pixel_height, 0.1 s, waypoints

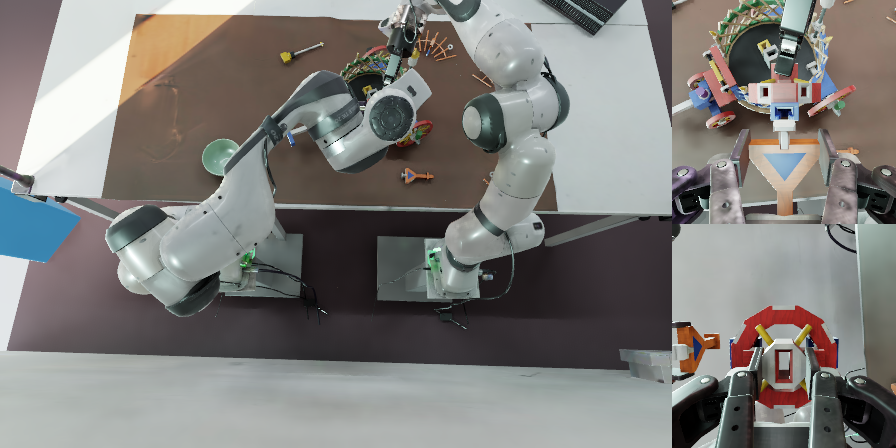R 136 842 598, -33 35 -88, 10 94 33, 35. L 120 755 495, 10 81 58, 99 -5 -10, 54. Camera 1142, 0 97 25, 100 0 0

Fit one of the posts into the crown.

R385093301500500500465 L384109374499501500460
